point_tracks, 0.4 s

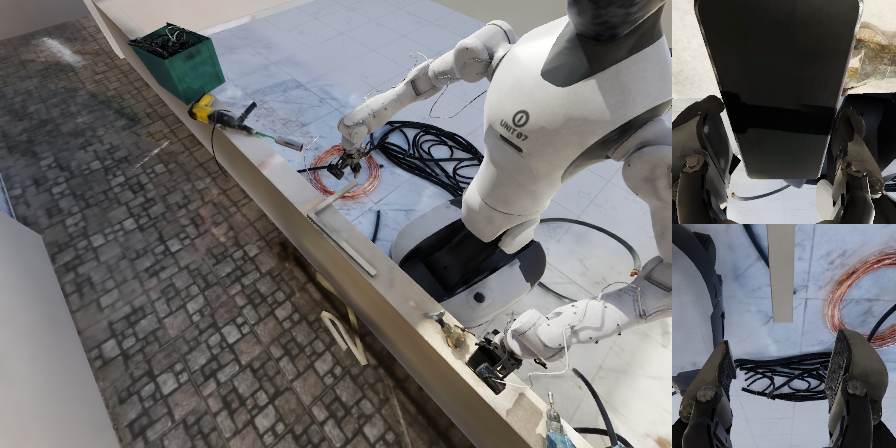R 65 -230 1313, 1 54 84, -68 -62 40, 69. L 468 396 887, -4 56 83, -65 -64 40, 72. Camera 1092, 0 -54 -84
0: (351.4, 152.8, 1.212)
1: (357.4, 178.2, 1.295)
2: (343.6, 167.3, 1.331)
10: (511.8, 346.1, 0.788)
11: (477.6, 342.3, 0.906)
12: (503.9, 367.4, 0.869)

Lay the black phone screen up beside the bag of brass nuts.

0: (351.3, 152.7, 1.212)
1: (357.5, 178.3, 1.295)
2: (343.5, 167.3, 1.331)
10: (524.3, 363.2, 0.784)
11: (494.6, 362.7, 0.894)
12: (509.8, 377.1, 0.872)
